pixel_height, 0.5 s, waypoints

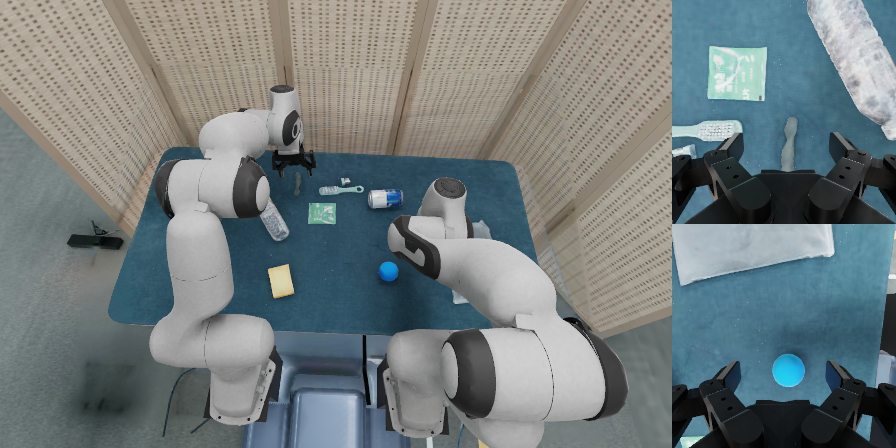R 267 988 470, 0 100 -1, -7 0 -100, 85. L -116 1047 788, 6 98 -20, -100 5 -4, 85. Camera 1159, 2 87 49, 100 -2 0

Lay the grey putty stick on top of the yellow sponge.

R419253174501498500499 L297166097500506506501
